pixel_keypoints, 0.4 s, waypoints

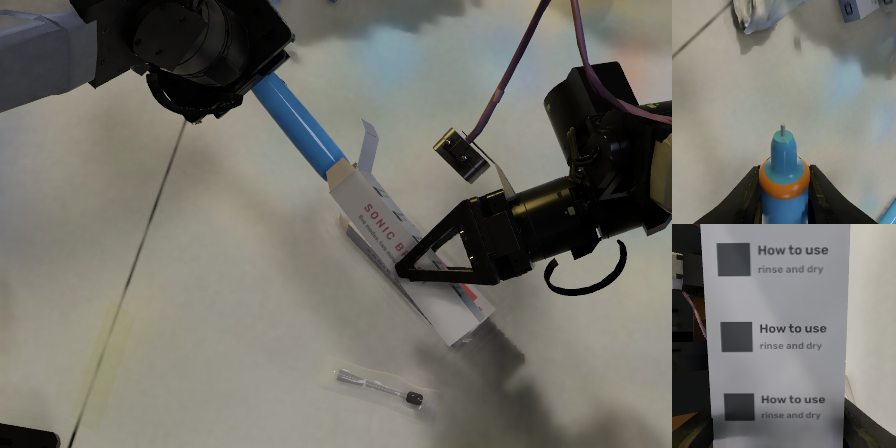R 69 35 622, -90 34 26, 28 2 96, 49. L -74 -134 633, 18 -5 98, 77 -62 -17, 22. Camera 724, 7 -35 -93

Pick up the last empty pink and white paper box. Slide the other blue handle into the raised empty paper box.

R722488500575564504589560497 L377248496432268500415291494
